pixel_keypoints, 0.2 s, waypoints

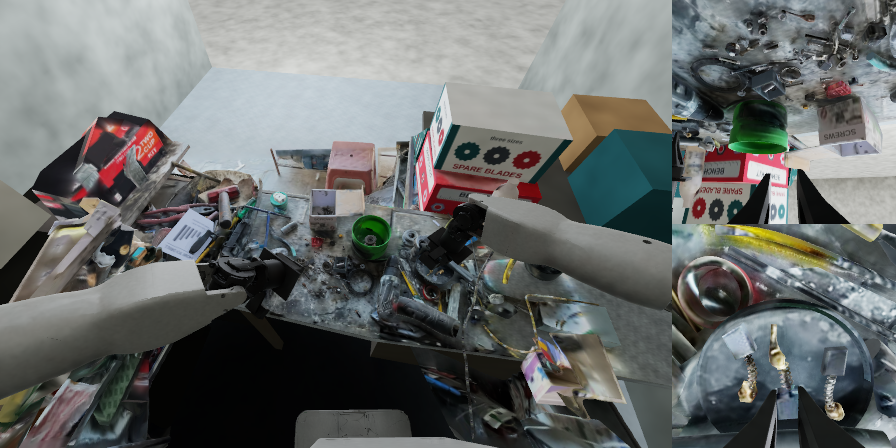R 290 111 793, -12 65 75, -61 -64 46, 12. L -90 106 652, 41 5 91, -79 -48 38, 16. Base. Head 0 55. Camera 767, -1 -57 -82

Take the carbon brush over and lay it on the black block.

R619522502607568498595552505 L429576500458562498467572502 B500500500 E500500
